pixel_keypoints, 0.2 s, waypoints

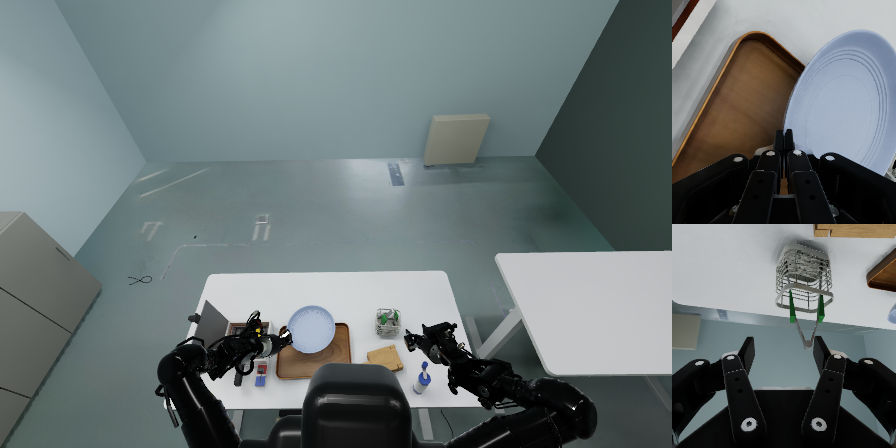R 284 377 1046, -19 -7 98, -96 21 -17, 61. L -184 466 1163, 41 26 88, 68 -73 -10, 4. Camera 1239, -2 -69 -72

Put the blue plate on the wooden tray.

R596681500590652501568663499 L432691482452684484450687483
